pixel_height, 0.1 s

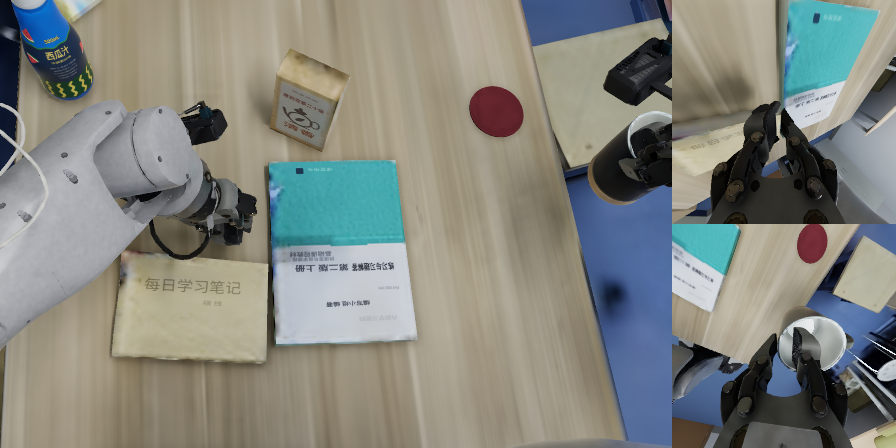R 434 587 287, -13 95 28, 77 -8 63, 20. L 0 778 252, 45 89 4, 89 -45 8, 0. Camera 859, 15 94 31, 99 -15 0

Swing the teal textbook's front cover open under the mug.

R634161272500500500480 L250229054500500500500
